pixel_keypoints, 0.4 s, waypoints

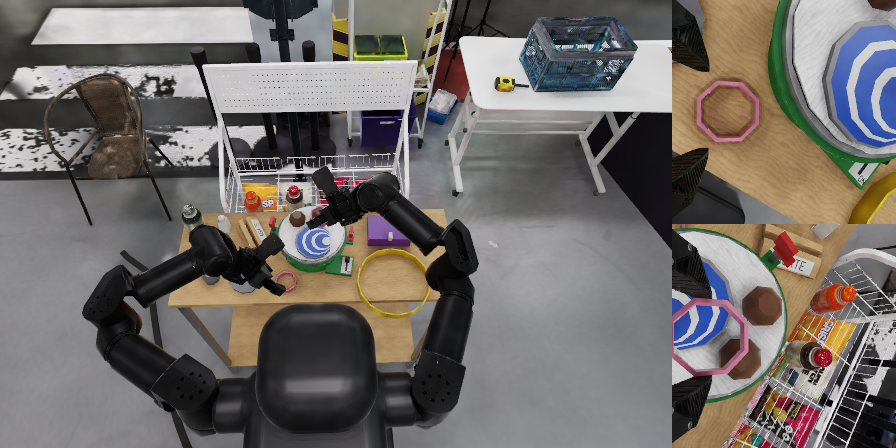R -47 -22 1312, -33 10 94, 81 -49 33, 68. L -186 180 1322, 33 29 90, 60 67 -44, 71. Camera 1361, 1 -55 -84

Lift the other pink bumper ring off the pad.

R504553432480564439500544438 L424568498449593500436565496
